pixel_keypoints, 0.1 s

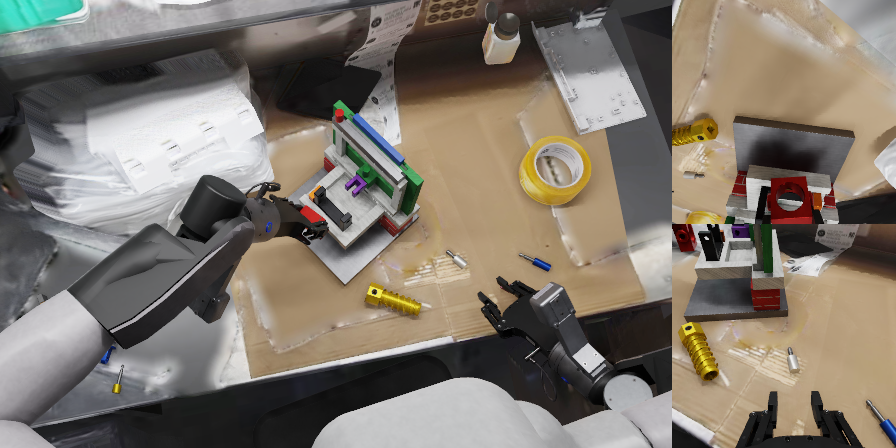R 249 107 1062, -52 -51 69, 80 -57 19, 32. L -42 -9 1009, 39 -4 92, -76 -57 30, 40. Camera 1099, 0 -30 -95

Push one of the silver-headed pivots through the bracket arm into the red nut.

R714673500644617500671586500 L448494499476478494486491508
